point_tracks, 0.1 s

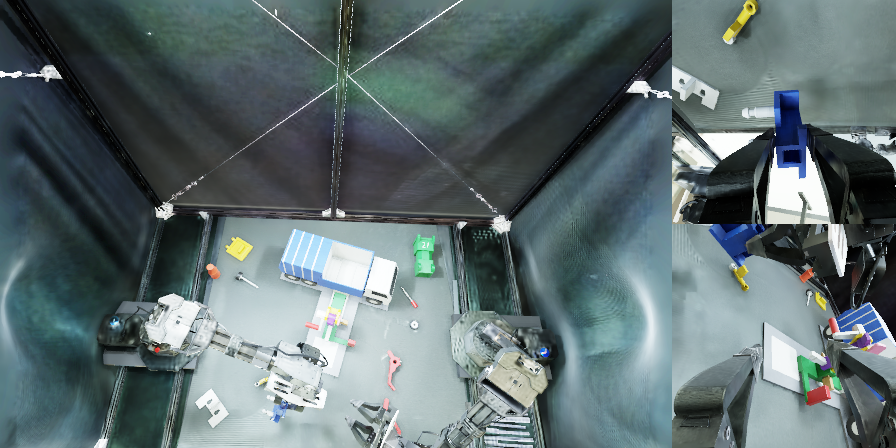R 40 480 1018, -85 -38 38, 23 -90 -37, 49. L -138 468 1038, -38 55 75, 90 41 15, 23. Camera 1257, 3 -44 -90
0: (393.9, 438.8, 0.973)
1: (348.3, 421.2, 1.031)
2: (355.0, 401.7, 1.005)
10: (296.8, 392.6, 0.948)
11: (290.4, 406.3, 1.041)
12: (275.3, 400.6, 1.034)

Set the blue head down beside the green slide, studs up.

0: (394.0, 439.0, 0.968)
1: (348.1, 421.4, 1.026)
2: (355.0, 401.6, 1.001)
10: (305.0, 385.3, 0.950)
11: (293.1, 401.6, 1.035)
12: (285.7, 400.3, 1.029)
